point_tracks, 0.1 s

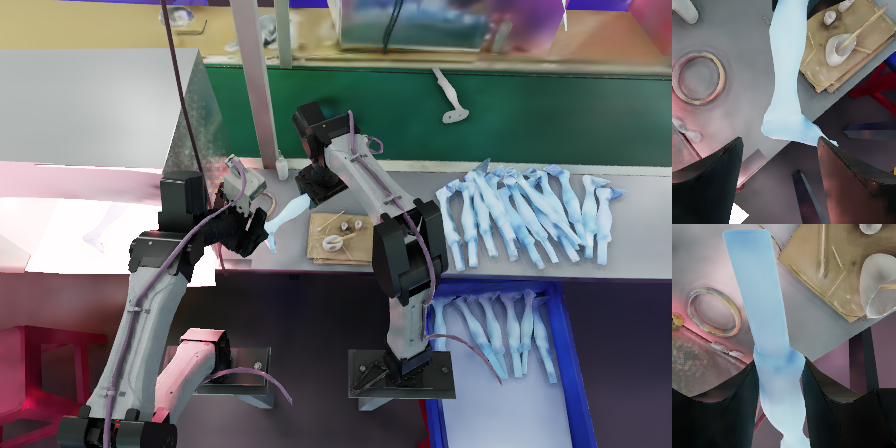R -58 -57 880, -7 28 96, 56 80 -20, 31. L -164 4 781, 52 -24 82, 75 58 -31, 56. Camera 885, 2 -48 -88
0: (311.1, 177.7, 0.765)
1: (304.3, 189.9, 0.885)
2: (316.6, 207.7, 0.875)
10: (207.0, 242.5, 0.683)
11: (267.7, 237.2, 0.769)
12: (241.6, 215.1, 0.793)

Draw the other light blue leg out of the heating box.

0: (347.1, 179.2, 0.758)
1: (338.8, 191.9, 0.876)
2: (343.2, 199.5, 0.873)
10: (186.0, 278.6, 0.675)
11: (247.2, 256.6, 0.761)
12: (216.9, 237.6, 0.779)
